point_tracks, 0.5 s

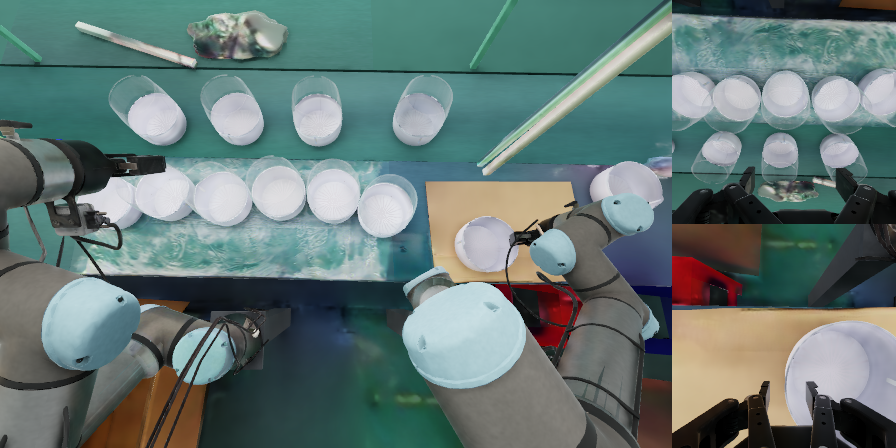R 524 51 812, 1 23 97, -100 1 0, 44. L -358 -112 521, 0 -26 96, -100 1 0, 88. Camera 910, 0 -23 -97
0: (552.1, 233.8, 0.695)
1: (532.6, 241.9, 0.811)
2: (510.0, 242.1, 0.812)
10: (82.4, 167.4, 0.406)
11: (108.8, 162.7, 0.521)
12: (168.2, 162.3, 0.521)

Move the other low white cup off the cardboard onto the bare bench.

0: (544.8, 235.7, 0.720)
1: (526.8, 243.4, 0.837)
2: (504.9, 243.5, 0.837)
